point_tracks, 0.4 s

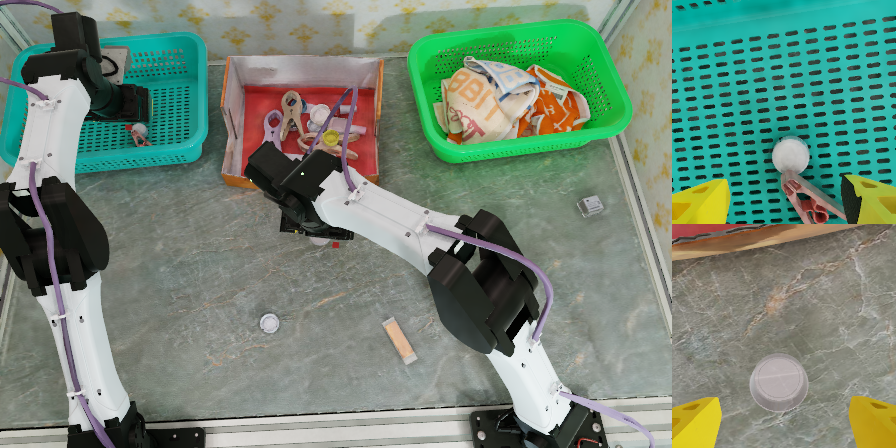R -26 -4 872, 6 14 99, 99 10 -8, 65. L -388 -209 936, -6 -1 100, 100 -1 6, 56. Camera 858, -1 -39 -92
0: (313.4, 210.5, 0.753)
1: (296.4, 219.6, 0.875)
2: (345.5, 224.4, 0.869)
10: (98.4, 94.9, 0.816)
11: (145.9, 110.6, 0.938)
12: (103.8, 110.4, 0.934)

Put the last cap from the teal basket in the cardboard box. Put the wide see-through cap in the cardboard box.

0: (310.8, 212.3, 0.741)
1: (292.0, 222.0, 0.862)
2: (341.9, 226.8, 0.858)
10: (98.0, 94.3, 0.814)
11: (146.0, 109.7, 0.936)
12: (103.2, 109.5, 0.931)
